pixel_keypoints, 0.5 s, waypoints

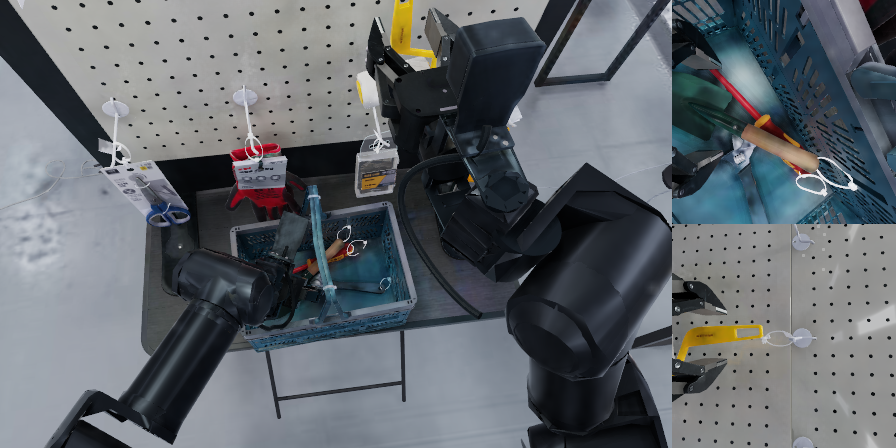R 68 -187 459, -23 -88 42, 97 -21 10, 49. L -86 120 925, 12 10 99, 94 30 -15, 85. Camera 920, 0 -42 -91

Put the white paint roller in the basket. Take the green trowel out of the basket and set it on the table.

R605347511553206512578200503 L442594512474602513438582508
